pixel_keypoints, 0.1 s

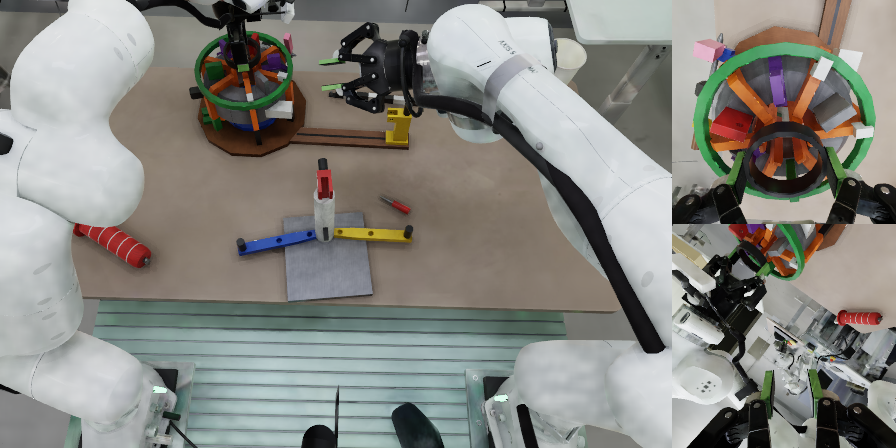R -11 -244 874, -86 -3 52, 9 97 21, 31. L -194 -350 1105, -1 44 90, 15 89 -43, 76. Camera 1036, 1 -44 -90

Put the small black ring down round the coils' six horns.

R560265500492252499495304501 L397180502407265509405234494
